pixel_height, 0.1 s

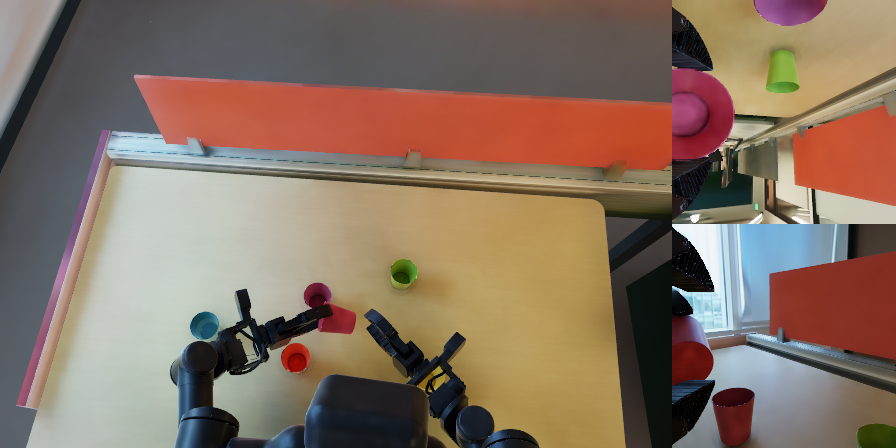R 95 1275 329, -64 18 75, 12 98 -13, 78. L -11 1299 347, 88 23 41, 23 -97 4, 76. Camera 1495, 1 91 41, 100 -1 0

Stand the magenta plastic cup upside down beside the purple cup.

R369320213496500506499 L326313200494496493486
